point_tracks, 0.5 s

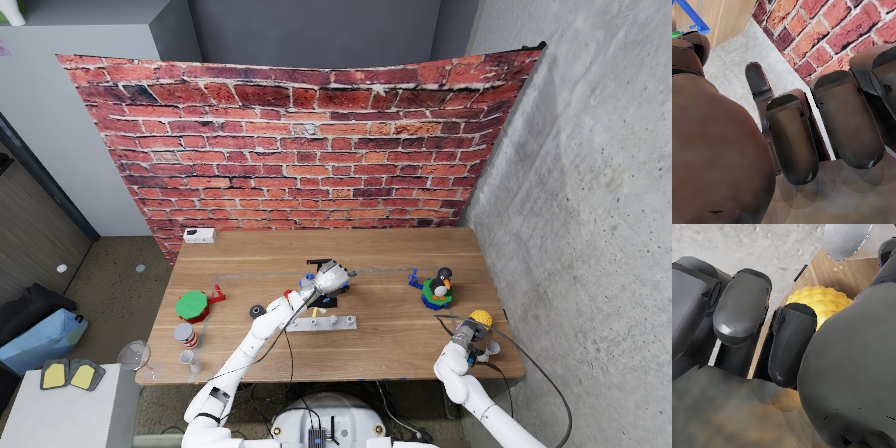R 529 422 1228, 92 32 22, -13 80 -58, 65, tips -75 -127 230, -71 -208 230, -30 -140 134, -6 -137 140, 10 -146 127. L 49 204 1221, 33 14 94, 46 -89 -3, 32, tips -60 150 218, -59 191 219, -28 154 120, -7 157 116, 12 162 110. Camera 1339, -1 -65 -76
0: (454.4, 332.9, 1.201)
1: (481.1, 329.5, 1.253)
2: (483.9, 353.1, 1.203)
3: (-0.075, -0.127, 0.230)
4: (-0.071, -0.208, 0.230)
5: (-0.030, -0.140, 0.134)
6: (-0.006, -0.137, 0.140)
7: (0.010, -0.146, 0.127)
10: (339.0, 281.6, 1.109)
11: (353.0, 274.5, 1.220)
12: (346.3, 287.2, 1.222)
13: (-0.060, 0.150, 0.218)
14: (-0.059, 0.191, 0.219)
15: (-0.028, 0.154, 0.120)
16: (-0.007, 0.157, 0.116)
17: (0.012, 0.162, 0.110)

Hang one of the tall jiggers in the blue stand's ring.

0: (454.7, 340.2, 1.210)
1: (483.7, 335.7, 1.250)
2: (487.3, 358.9, 1.198)
5: (-0.030, -0.139, 0.134)
10: (339.0, 281.5, 1.109)
11: (353.1, 274.2, 1.220)
12: (346.2, 287.4, 1.222)
14: (-0.058, 0.191, 0.219)
15: (-0.028, 0.153, 0.120)
